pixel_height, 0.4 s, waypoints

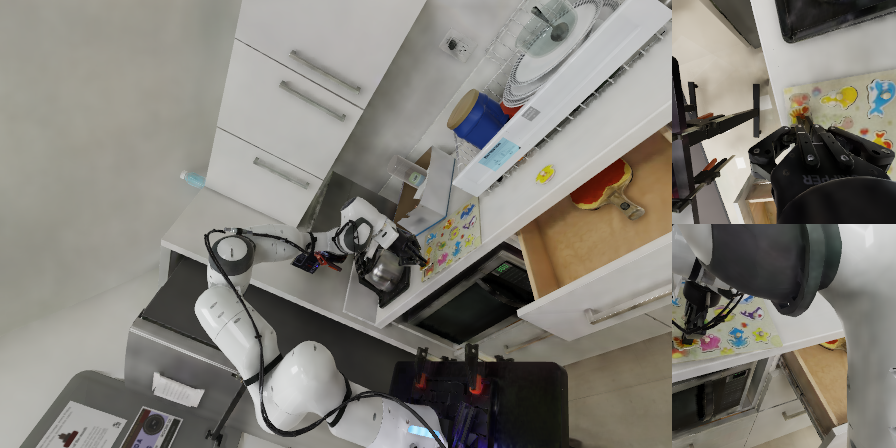R -334 515 1020, -22 97 3, 64 12 76, 11. Camera 567, -32 16 93, 46 89 0

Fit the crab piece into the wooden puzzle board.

R420265049498518502490
